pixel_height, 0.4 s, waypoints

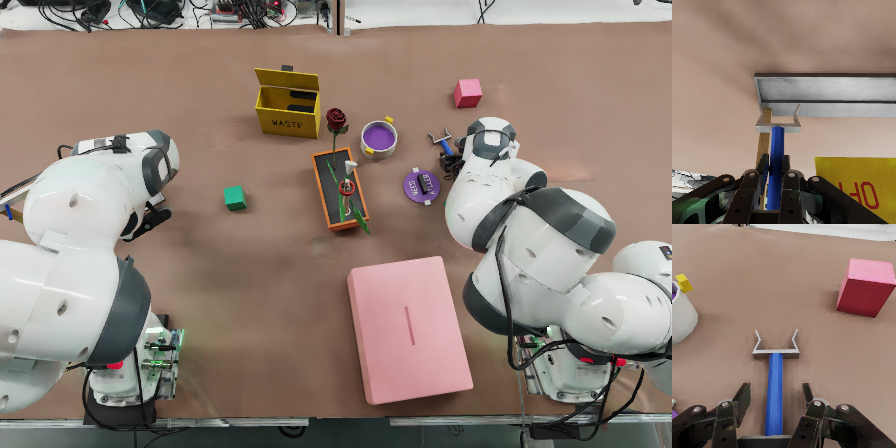R 336 1027 590, -26 71 65, 92 -1 38, 54. L -532 911 445, -39 72 57, -82 0 -57, 15. Camera 1045, 0 94 34, 100 0 0

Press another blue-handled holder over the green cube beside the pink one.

R452154020500501501460 L128181138500500500485
